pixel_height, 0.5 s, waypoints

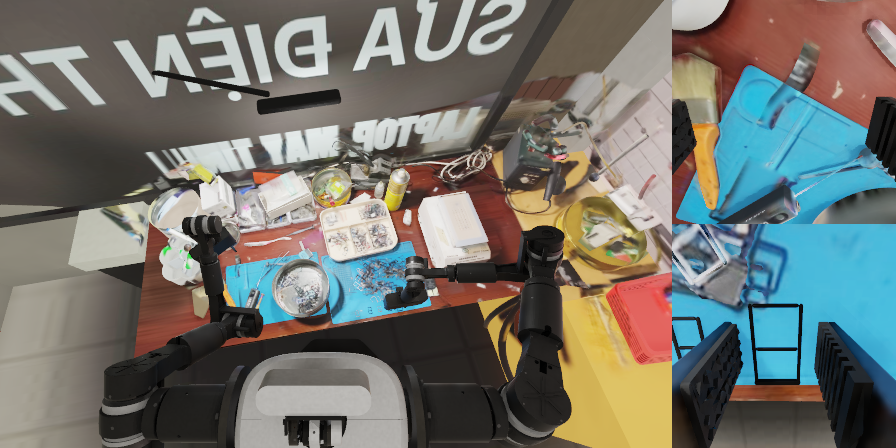R 225 1234 239, -1 100 0, 99 1 17, 34. L -454 1135 411, 4 100 2, 76 -4 65, 80. Camera 1249, -2 90 43, 100 2 0

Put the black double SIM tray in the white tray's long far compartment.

R399305015501500499482 L224256114
